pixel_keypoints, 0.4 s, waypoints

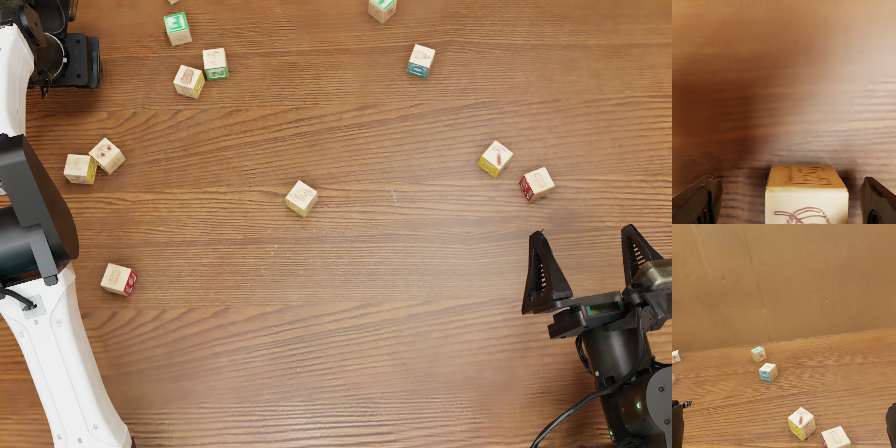R 249 16 720, -17 -93 32, 96 -9 25, 98. L -365 -214 998, 0 -5 100, 100 -2 0, 62. Camera 890, 0 -33 -94

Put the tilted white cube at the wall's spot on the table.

R782700500694532500797515500 L204247500255270500225272500
